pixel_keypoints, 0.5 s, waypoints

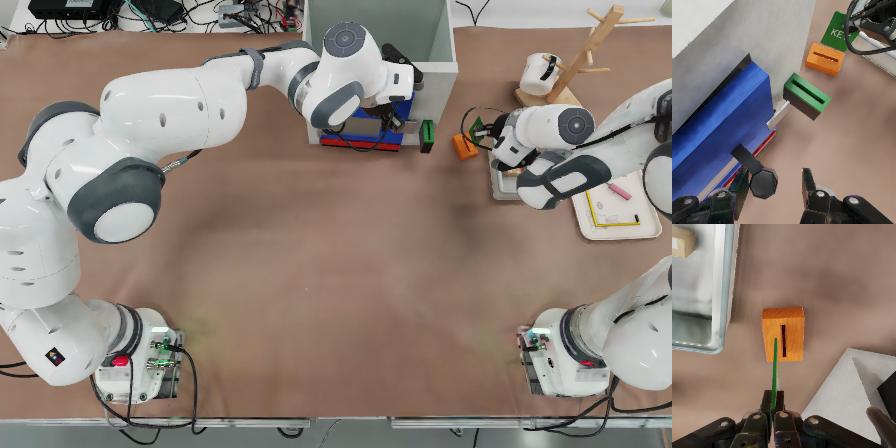R 396 -257 1079, -15 -22 96, -96 26 -9, 3. L 129 -252 973, 34 14 93, 60 73 -32, 45. Camera 1043, -1 -35 -94

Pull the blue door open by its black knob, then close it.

R666358508645357506640359507 L538305486558352490539322490
